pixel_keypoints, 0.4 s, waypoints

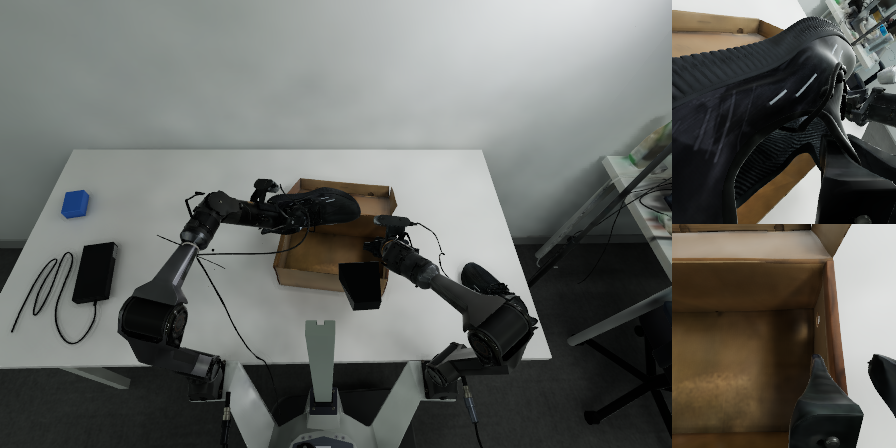R 149 62 1018, 6 -4 100, 99 12 -6, 39. L -96 -8 920, 76 12 64, 63 15 -76, 9. Camera 1037, 2 -55 -84

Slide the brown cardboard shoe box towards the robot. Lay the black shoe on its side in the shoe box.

R558542492543534494567538491 L420485498465496502460494495
